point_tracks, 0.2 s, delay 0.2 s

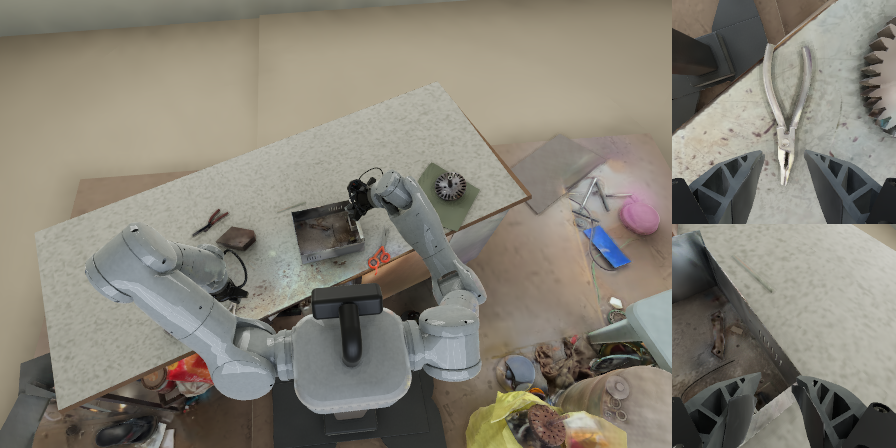R 48 -66 1324, -49 9 87, 41 -86 32, 31. L -315 226 1219, 2 47 88, -98 -17 12, 31. Camera 1235, -2 -47 -88
0: (371.8, 198.6, 1.220)
1: (347.6, 210.3, 1.316)
2: (353.8, 197.2, 1.332)
10: (219.5, 286.0, 1.113)
11: (222.4, 297.9, 1.222)
12: (238.6, 301.3, 1.216)

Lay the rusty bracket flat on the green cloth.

0: (346.8, 205.0, 1.226)
1: (327.4, 224.2, 1.315)
2: (331.3, 211.3, 1.337)
10: (219.6, 286.0, 1.113)
11: (222.3, 297.9, 1.222)
12: (238.9, 301.4, 1.216)
